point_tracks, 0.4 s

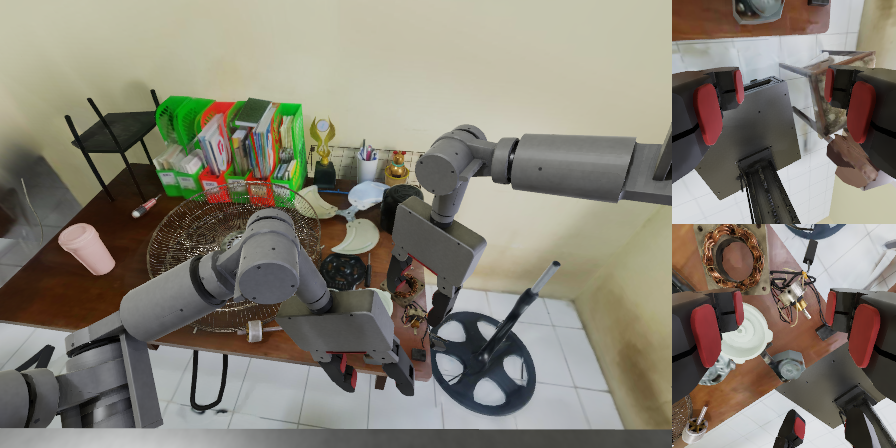R 200 194 810, 1 71 71, 66 53 -53, 106. L 88 334 676, 39 72 57, 88 -13 -45, 106. Base. Camera 799, 0 -72 -70
0: (423.8, 272.2, 0.726)
1: (396.0, 285.0, 0.844)
2: (435.5, 317.7, 0.777)
10: (357.7, 354.1, 0.608)
11: (407.2, 384.9, 0.647)
12: (350.9, 379.5, 0.704)
base: (0.000, 0.000, 0.000)

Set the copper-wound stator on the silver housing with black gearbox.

0: (423.8, 272.3, 0.725)
1: (396.0, 285.1, 0.844)
2: (435.5, 317.7, 0.777)
10: (357.7, 354.1, 0.608)
11: (407.4, 384.9, 0.647)
12: (351.0, 379.6, 0.704)
base: (0.019, -0.007, 0.010)
